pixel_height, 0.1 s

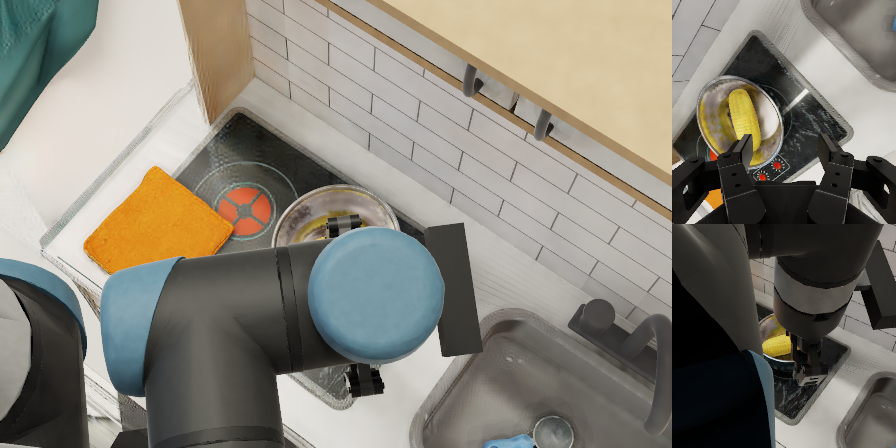R 10 809 279, -5 95 30, 13 30 -94, 58. Camera 957, 0 92 40, 100 0 0

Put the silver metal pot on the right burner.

R346304172500499499527
